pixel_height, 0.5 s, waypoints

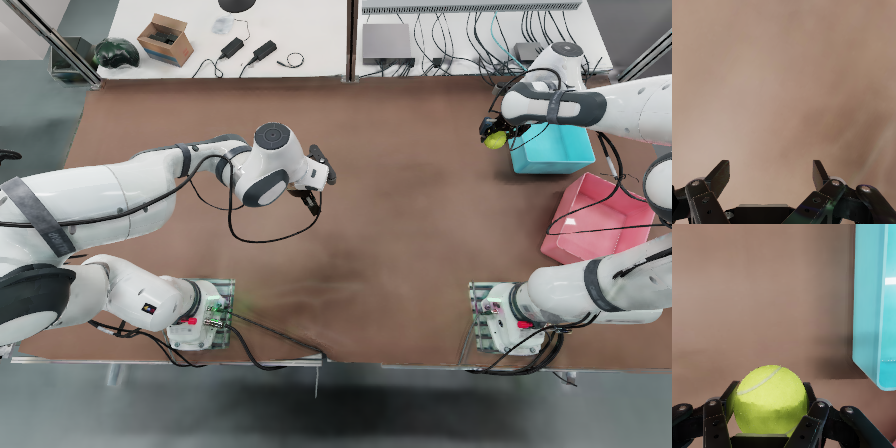R 527 865 604, -1 100 -1, 100 1 -8, 66. L -103 823 367, 11 99 6, 50 0 -86, 84. Camera 1035, -2 94 33, 100 2 0

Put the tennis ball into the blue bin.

R543121161502501499460 L309200212500500500501
